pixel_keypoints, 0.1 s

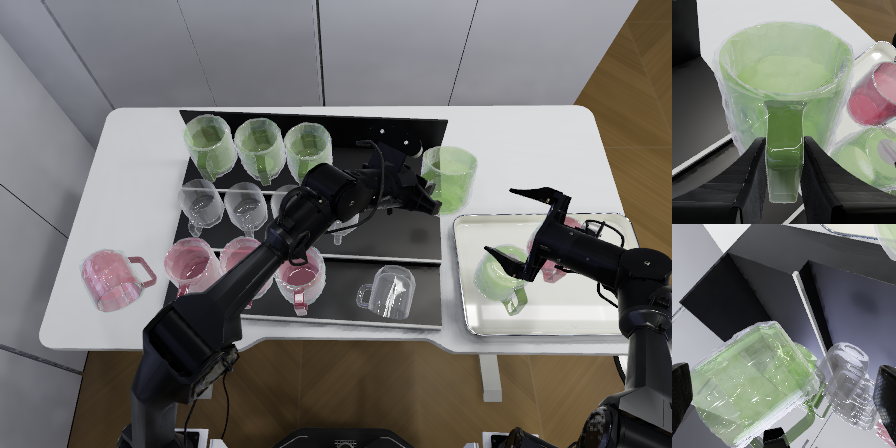R 287 -3 771, -55 -34 76, -34 92 17, 99. L 143 -63 757, 66 -10 75, 69 47 -55, 18. Camera 881, -2 -46 -89

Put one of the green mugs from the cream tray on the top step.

R742556490685476493671541499 L556451518588438539578433522
